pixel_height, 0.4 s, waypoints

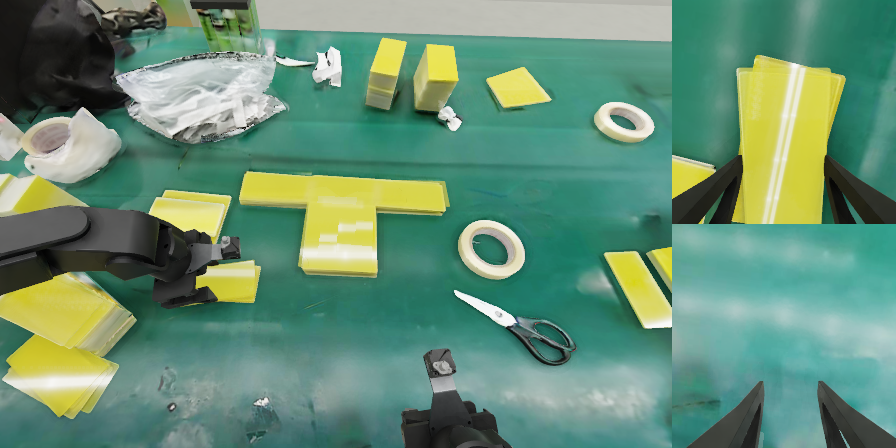R 131 476 -25, -3 94 34, 99 -1 14, 41. L -207 506 172, 25 97 4, 17 -1 -99, 63. Base. Camera 525, 2 87 49, 100 -2 0

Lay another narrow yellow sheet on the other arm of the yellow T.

R425415050500500500501 L208279029499500500494 B500500500
